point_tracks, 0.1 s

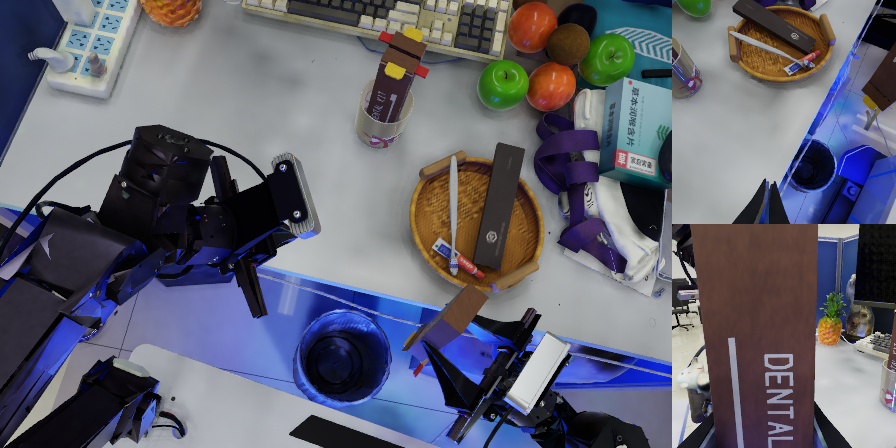R 114 112 567, -76 -65 -1, 62 -72 32, 44. L -50 12 577, 65 2 76, 29 91 -28, 0. Camera 755, 8 -31 -95
0: (526.0, 400.4, 0.569)
1: (425.6, 351.8, 0.557)
2: (458.2, 305.4, 0.577)
10: (197.5, 233.9, 0.486)
11: (292.9, 243.2, 0.574)
12: (287.9, 226.4, 0.580)

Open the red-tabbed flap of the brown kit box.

0: (527.8, 406.1, 0.565)
1: (430.6, 354.8, 0.552)
2: (455.0, 318.1, 0.567)
10: (197.6, 233.9, 0.486)
11: (293.0, 243.3, 0.574)
12: (288.1, 226.5, 0.580)
